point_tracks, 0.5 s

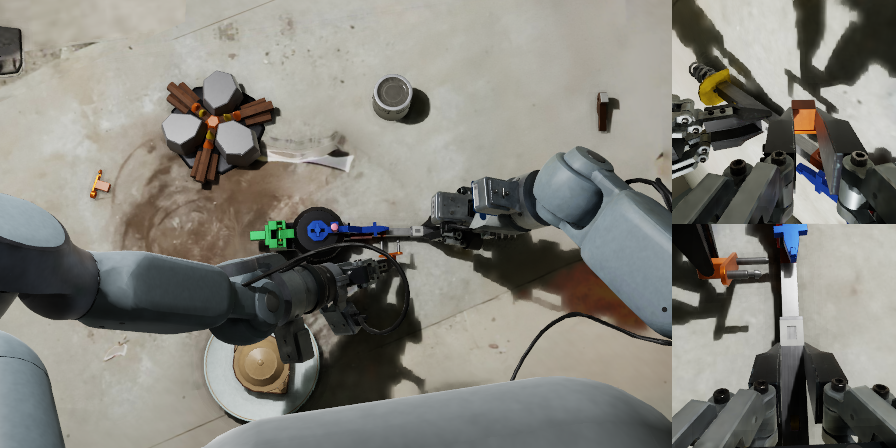R 140 11 1209, -53 18 83, 0 -98 21, 15. L 79 61 1186, 67 -15 73, -71 16 68, 14. Camera 1204, 0 -20 -98
0: (478.2, 216.5, 1.110)
1: (426.1, 242.2, 1.206)
2: (425.5, 220.3, 1.213)
10: (335.0, 279.6, 1.098)
11: (379.0, 265.3, 1.197)
12: (396.0, 262.5, 1.174)

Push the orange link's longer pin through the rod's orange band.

0: (478.1, 212.7, 1.111)
1: (426.2, 235.5, 1.208)
2: (425.3, 223.0, 1.212)
10: (336.9, 279.1, 1.098)
11: (383.4, 262.1, 1.193)
12: (393.3, 260.2, 1.179)
